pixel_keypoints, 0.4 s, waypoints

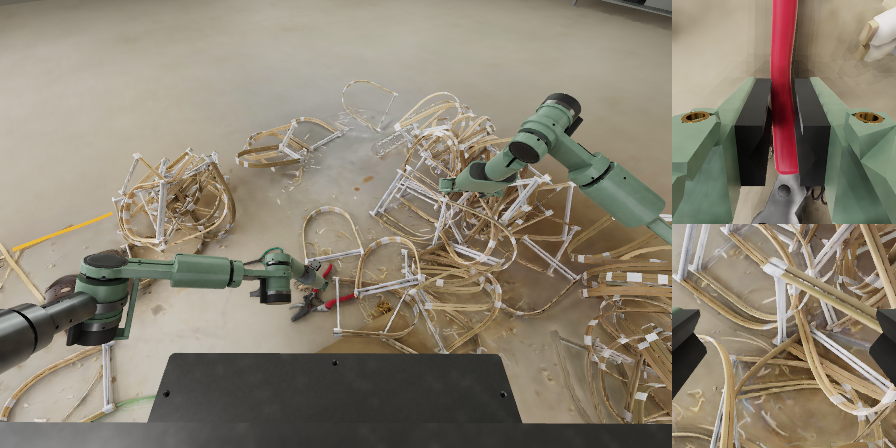R 336 -82 845, 8 12 99, 99 11 -9, 75. L -55 185 1007, 22 32 92, 86 38 -34, 11. Base. Camera 899, 0 -66 -75

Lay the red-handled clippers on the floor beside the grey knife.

R643437500608451500645457500 L471580486486589491480585487
